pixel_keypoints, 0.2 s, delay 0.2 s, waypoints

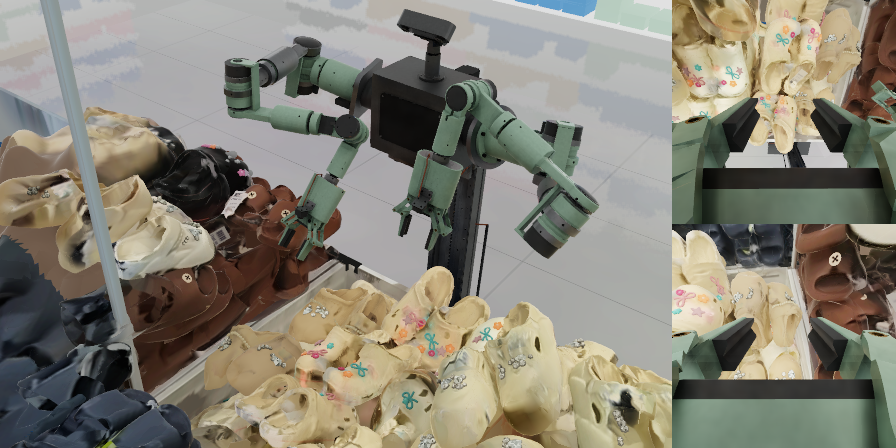R -109 64 1856, -49 87 10, -66 -44 61, 56. L 175 32 1630, -20 85 49, -82 -42 39, 55. Camera 2248, 0 -83 -56

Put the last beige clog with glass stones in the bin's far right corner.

R459423506450497509429477510 L594452501564511502596535500
